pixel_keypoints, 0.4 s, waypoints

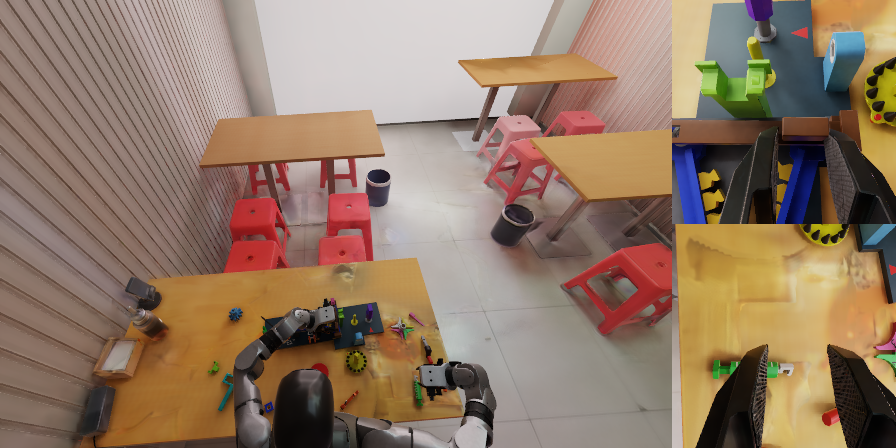R 251 457 860, -57 38 73, 1 -88 47, 31. L -3 360 1013, 73 35 59, 14 76 -63, 23. Camera 1085, -3 -67 -74

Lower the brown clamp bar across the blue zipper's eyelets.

R618728500584745498582711502 L473642507500659505499647499
